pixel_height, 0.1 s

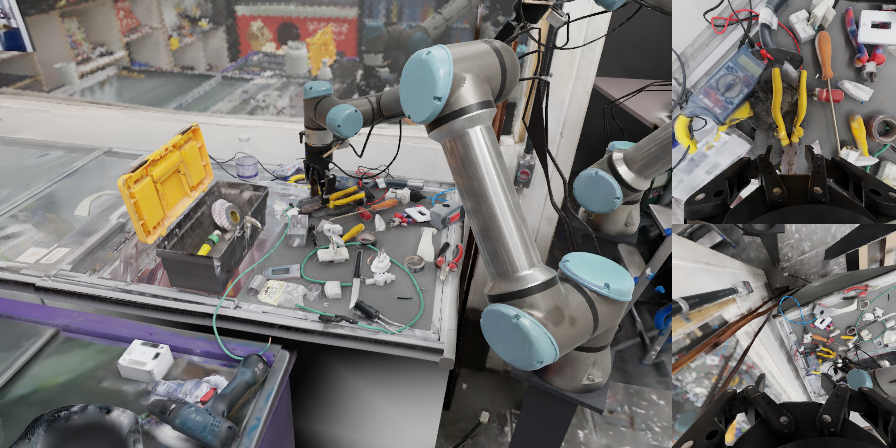R 412 290 1292, -42 87 27, -56 -1 -83, 88. L -46 660 1189, 0 100 0, 52 0 -85, 56. Camera 708, 0 53 85, 100 0 0

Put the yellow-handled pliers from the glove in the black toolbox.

L320201037500500500501
